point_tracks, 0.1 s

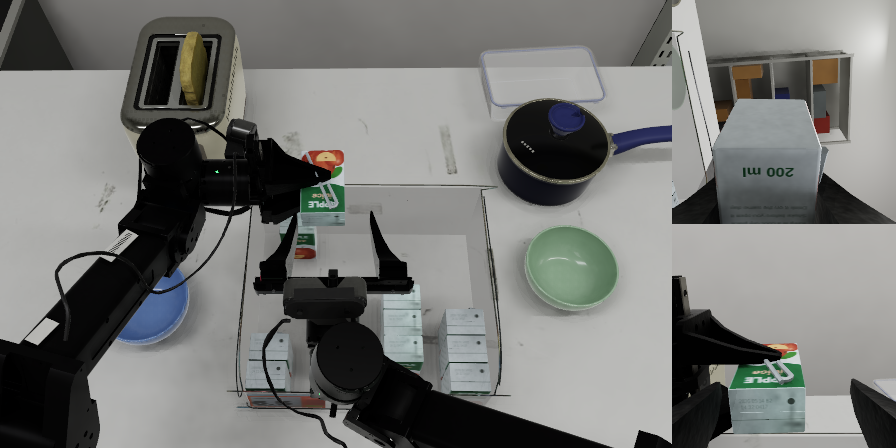R -2 -2 722, 1 -92 40, 100 0 -1, 82. L -15 -47 763, 100 1 -1, -1 -44 -90, 35. Camera 898, -1 -50 -87
0: (333.0, 325.7, 0.674)
1: (289.3, 222.4, 0.723)
2: (378.6, 222.4, 0.722)
10: (224.3, 184.1, 0.764)
11: (323.2, 173.0, 0.738)
12: (324.4, 196.0, 0.787)

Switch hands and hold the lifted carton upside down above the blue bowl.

0: (331.9, 330.9, 0.670)
1: (290.1, 228.5, 0.726)
2: (379.7, 229.5, 0.722)
10: (197.0, 181.3, 0.766)
11: (295.5, 171.0, 0.747)
12: (297.4, 185.9, 0.789)
